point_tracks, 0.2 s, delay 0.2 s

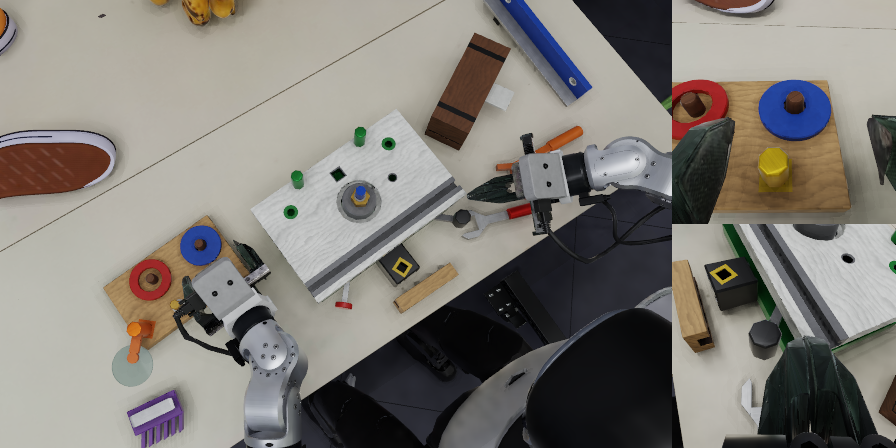R 179 -37 709, -85 18 49, -16 -98 9, 0. L -161 51 722, -55 -60 58, 80 -58 16, 72. Camera 771, 1 -25 -97
0: (576.9, 173.9, 0.649)
1: (478.0, 202.8, 0.708)
2: (475.2, 187.5, 0.709)
10: (255.3, 328.4, 0.652)
11: (241.4, 242.4, 0.729)
12: (182.5, 284.3, 0.715)

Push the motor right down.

0: (564.9, 191.0, 0.657)
1: (466.5, 220.4, 0.705)
2: (463.9, 205.4, 0.710)
10: (255.4, 328.7, 0.652)
11: (241.6, 242.5, 0.729)
12: (182.5, 284.6, 0.715)
